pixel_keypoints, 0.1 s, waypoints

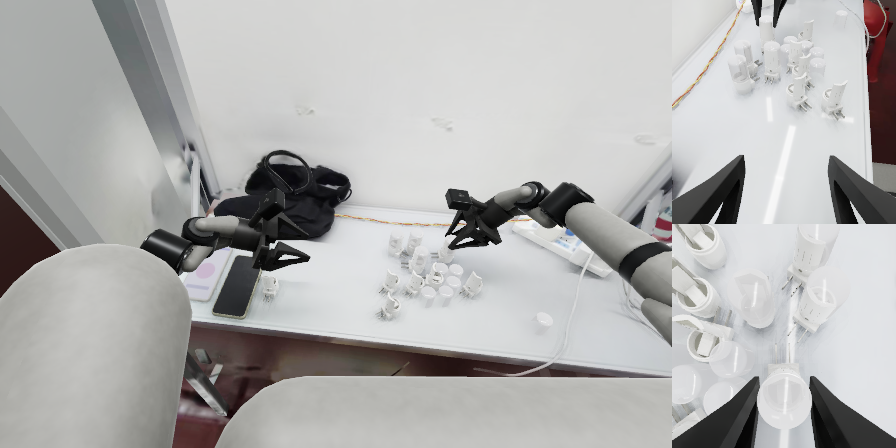R 263 37 753, -58 55 60, 3 -72 69, 31. L -64 44 649, 90 22 38, 11 71 -69, 53. Base. Camera 645, 1 -70 -72

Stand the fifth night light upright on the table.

R667455452621515459616494454 L406515500468558496467513504
